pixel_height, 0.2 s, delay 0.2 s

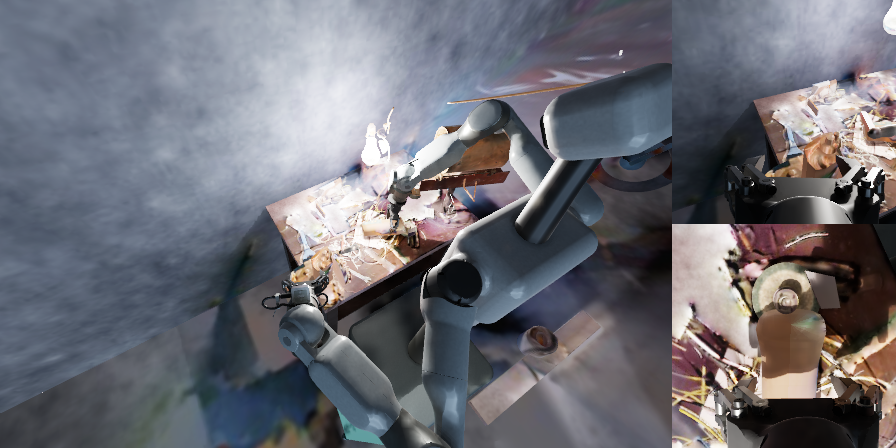R 251 1143 812, -8 100 -4, 2 -4 -100, 89. L -91 839 420, -9 59 80, 99 -3 13, 89. Camera 1192, 0 81 58, 100 0 0

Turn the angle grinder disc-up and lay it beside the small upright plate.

R388228034500500500500
